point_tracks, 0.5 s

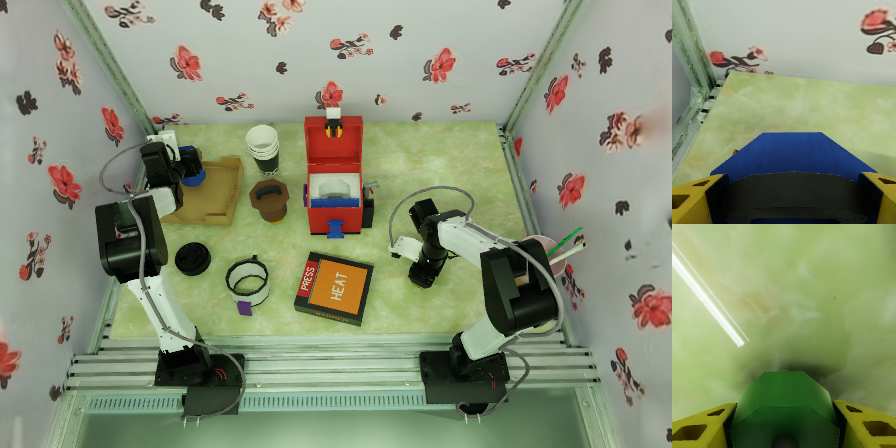R 228 129 1026, 1 51 86, 49 -75 44, 44. L -433 -193 1106, -12 -56 82, 99 -16 3, 66. Camera 985, -1 -49 -87
0: (433.1, 253.3, 0.922)
1: (419.1, 284.0, 1.012)
2: (428.7, 264.1, 1.040)
10: (171.6, 174.8, 1.008)
11: (196.3, 152.6, 1.108)
12: (165.7, 157.4, 1.105)

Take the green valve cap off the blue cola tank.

0: (433.1, 253.3, 0.922)
1: (422.4, 277.0, 1.021)
2: (425.4, 270.7, 1.030)
10: (172.5, 176.3, 1.020)
11: (187.1, 153.5, 1.115)
12: (171.0, 156.1, 1.112)
